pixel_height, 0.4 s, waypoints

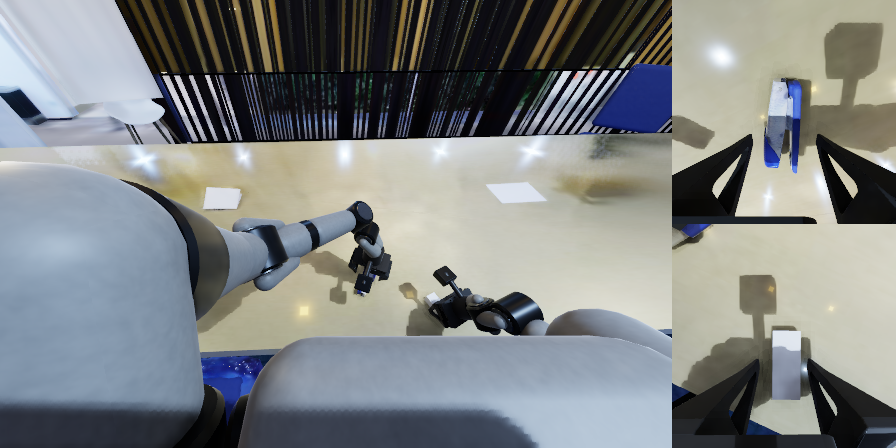R 304 649 284, -22 89 40, 89 1 46, 57. L 102 633 387, -3 100 3, -93 -4 35, 74. Base. Camera 672, 0 72 69, 100 0 0

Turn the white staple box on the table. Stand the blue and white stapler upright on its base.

R439308015500500499501 L368275030500500500501 B500500500
